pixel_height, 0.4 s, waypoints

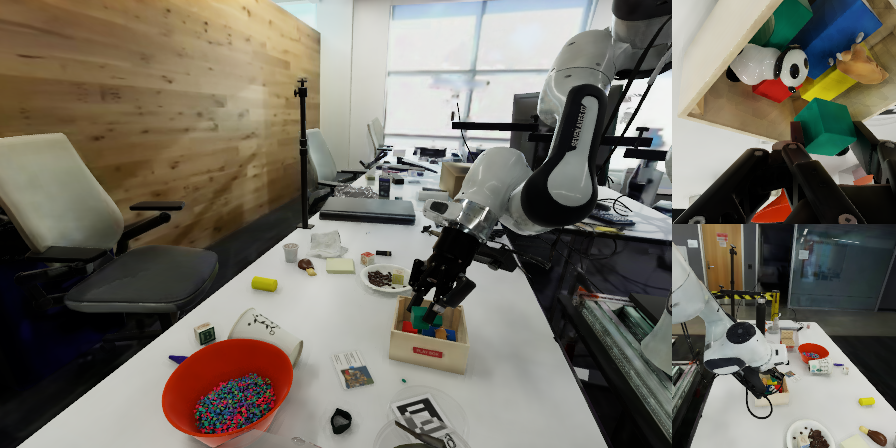R 161 348 510, -48 80 -37, 43 -15 -89, 41. Camera 430, 0 33 94, 100 -1 0

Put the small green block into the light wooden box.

R417319068500500500460
